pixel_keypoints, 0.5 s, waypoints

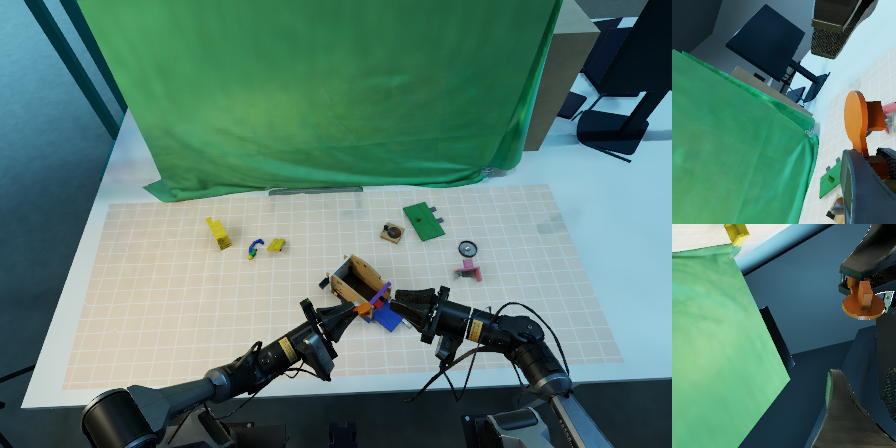R 120 147 786, -90 -24 35, -43 44 -79, 26. L 27 174 828, 84 -48 25, 35 83 42, 11. Camera 1027, -2 -56 -83

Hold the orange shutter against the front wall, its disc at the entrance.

R615652526554624522548653517 L462680500515636497512624503
